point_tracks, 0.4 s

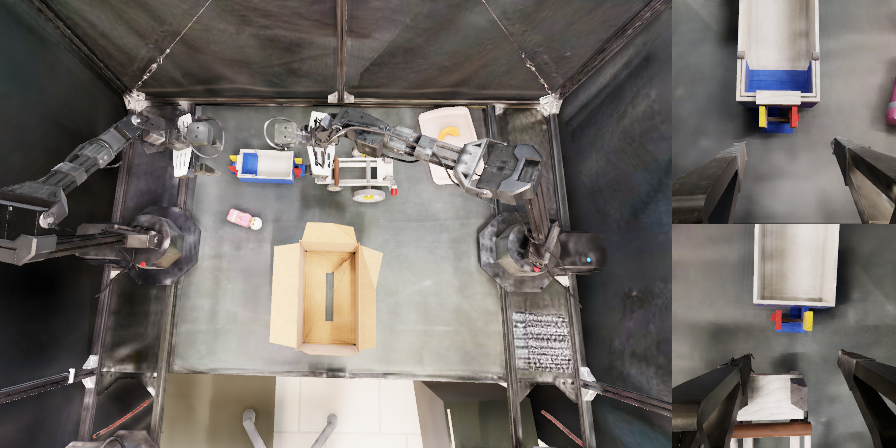R -70 -166 948, -39 19 90, -2 -98 20, 61. L -304 -166 963, 56 19 81, 0 97 -23, 64. Camera 987, -1 -21 -98
0: (325.9, 139.8, 0.840)
1: (308.7, 173.7, 0.940)
2: (308.4, 143.4, 0.956)
10: (175.3, 142.5, 0.866)
11: (216.5, 174.9, 0.953)
12: (218.8, 144.6, 0.973)

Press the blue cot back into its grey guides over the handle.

0: (325.2, 138.3, 0.837)
1: (306.9, 172.4, 0.936)
2: (307.3, 141.6, 0.953)
10: (175.0, 144.8, 0.871)
11: (216.4, 177.1, 0.956)
12: (218.7, 146.6, 0.977)
